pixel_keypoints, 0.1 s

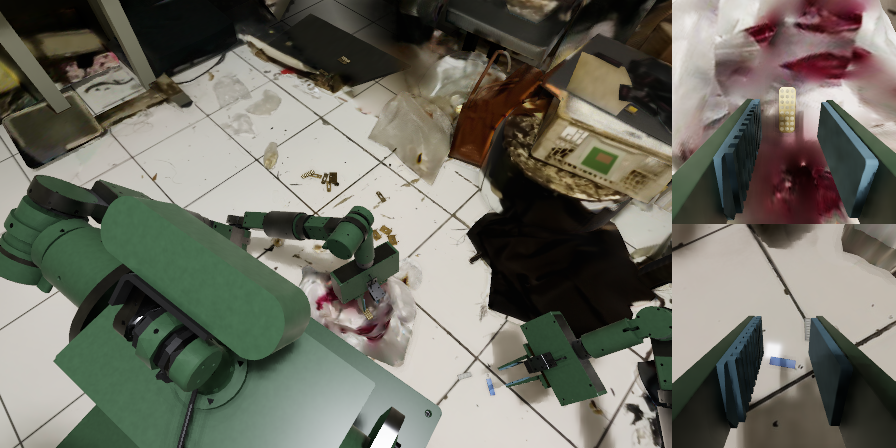R 365 317 787, -56 55 62, -25 -82 51, 28. L 80 189 919, 12 70 70, -85 44 -30, 34. Camera 974, 0 -53 -85

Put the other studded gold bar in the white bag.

R726697500679745498666706502 L529548470523603474539589472
